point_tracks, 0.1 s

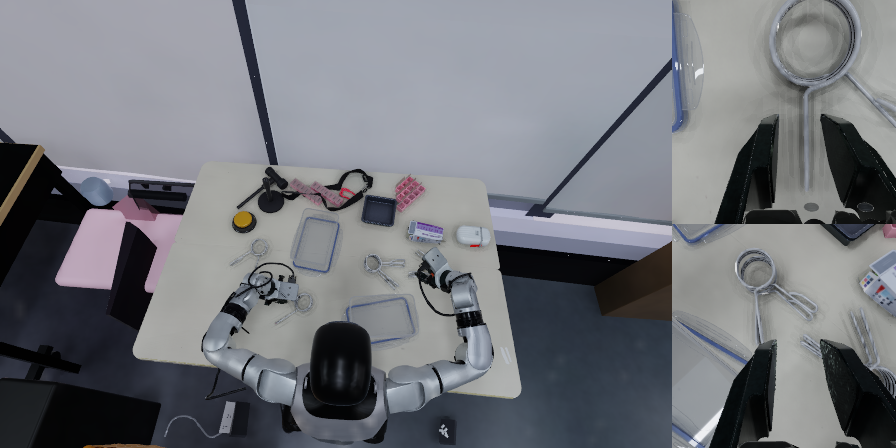R 251 138 1114, -47 -11 88, 76 -55 34, 29. L -153 226 1185, 42 38 82, -19 93 -33, 29. Camera 1175, 1 -49 -87
0: (450.9, 280.4, 1.008)
1: (415.3, 275.7, 1.105)
2: (426.8, 265.7, 1.122)
10: (265.1, 286.6, 1.086)
11: (285.4, 303.5, 1.177)
12: (289.0, 288.2, 1.193)

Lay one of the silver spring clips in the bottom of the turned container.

0: (450.9, 280.4, 1.008)
1: (415.2, 275.7, 1.105)
2: (426.9, 265.6, 1.122)
10: (265.8, 287.7, 1.093)
11: (285.8, 304.6, 1.184)
12: (289.5, 289.8, 1.200)
